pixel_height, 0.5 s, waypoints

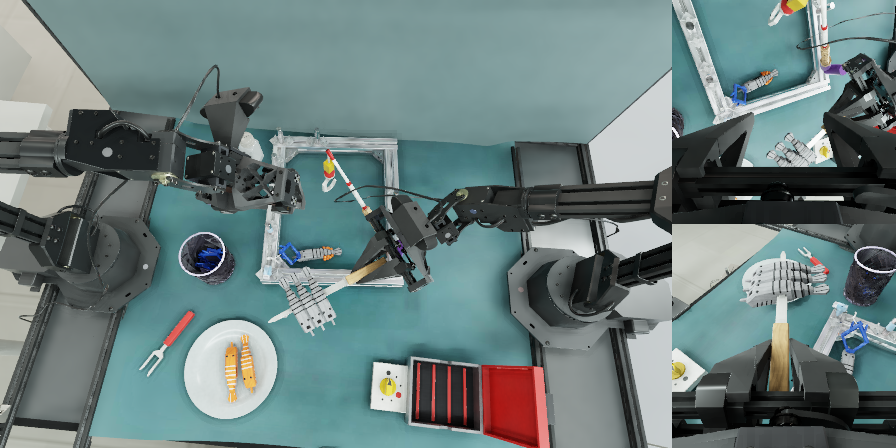R 45 641 155, -80 41 -45, -48 1 88, 15. L -85 530 244, 46 88 16, 88 -42 -20, 68. Camera 802, 1 93 36, 100 -1 0

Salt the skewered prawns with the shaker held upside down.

R350292148499484501485 L267192243531524488501
